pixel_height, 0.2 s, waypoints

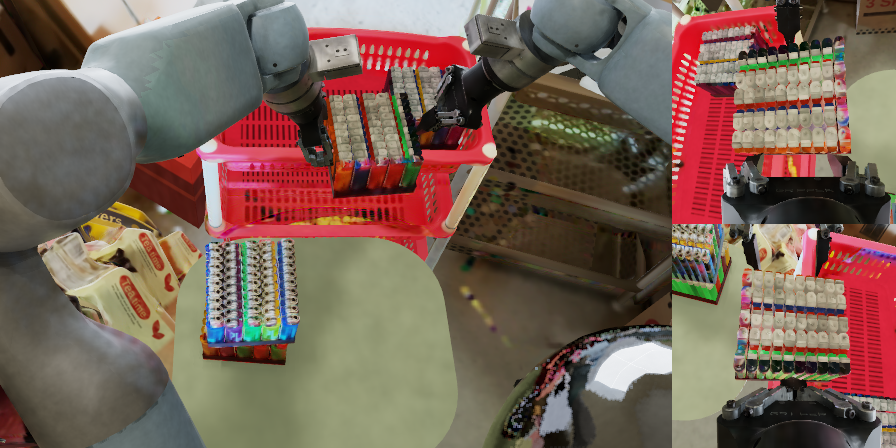R 205 766 599, -40 91 10, -14 -17 98, 0. L 72 770 576, 31 91 27, 14 24 -96, 70. Camera 1500, 9 86 49, 99 -11 0

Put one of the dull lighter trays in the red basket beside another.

R403113741503500501500 L336116740502505495499
